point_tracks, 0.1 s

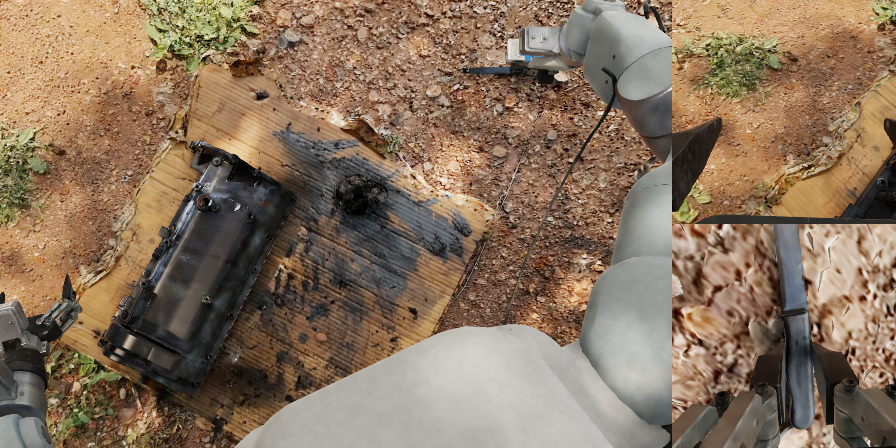R 364 -298 1395, -12 -2 99, 4 -100 -1, 18. L -462 92 1108, -19 -66 72, 96 -27 1, 101. Camera 1341, 0 -18 -98
0: (549.5, 56.6, 1.276)
1: (523.5, 79.8, 1.395)
2: (524.3, 60.1, 1.394)
10: (26.5, 345.2, 1.021)
11: (74.0, 273.3, 1.108)
12: (-2.3, 294.6, 1.107)

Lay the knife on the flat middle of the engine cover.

0: (545.8, 54.6, 1.249)
1: (519.8, 73.7, 1.369)
2: (520.0, 63.1, 1.368)
10: (26.4, 345.2, 1.021)
11: (74.0, 273.4, 1.108)
12: (-2.3, 294.5, 1.108)
